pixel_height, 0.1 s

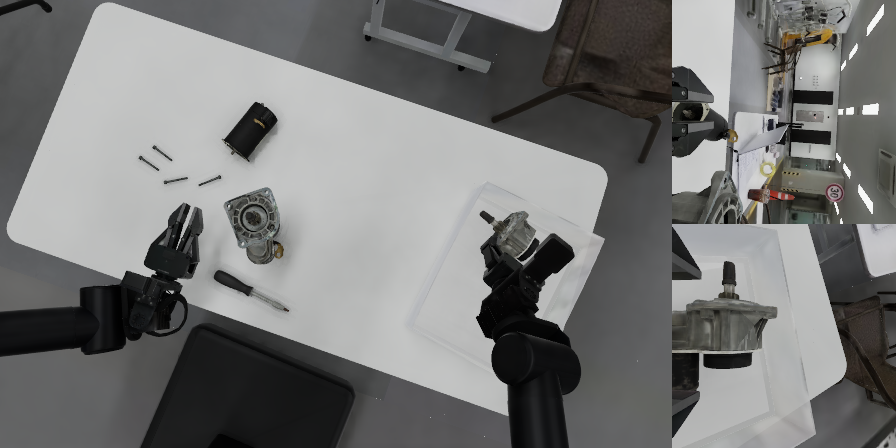R 340 1045 43, 33 83 45, 78 3 -63, 88. L -278 1007 124, 32 3 95, 95 -6 -32, 17. Camera 1156, 0 99 10, 100 0 0

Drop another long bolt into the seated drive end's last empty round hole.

R514257111500500500501 L186209139485483487501
